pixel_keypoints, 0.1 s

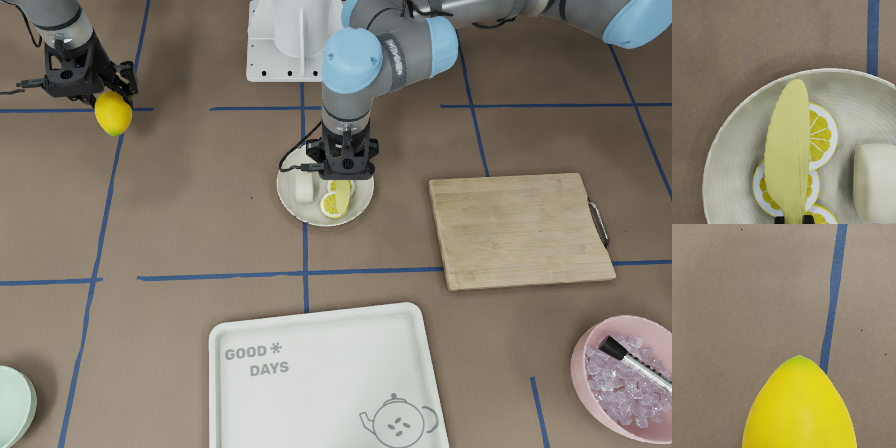R -443 -236 859, -5 41 91, -98 15 -12, 59. L 8 -110 843, -4 34 94, -100 1 -5, 15. Camera 801, 5 -41 -91

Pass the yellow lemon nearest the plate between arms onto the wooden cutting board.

R249250492288318490267321496 L497380538489426533499426533
